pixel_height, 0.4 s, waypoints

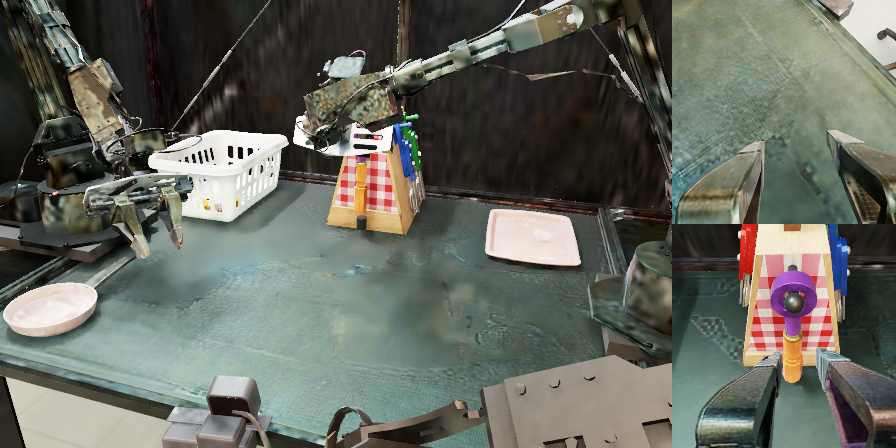R 33 255 892, 26 46 85, 96 -1 -29, 23. L -248 342 714, 46 60 -65, -77 -9 -64, 41. Camera 432, 0 40 92, 100 0 0

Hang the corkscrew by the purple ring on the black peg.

R353144193500500502499 L161245090500500500501
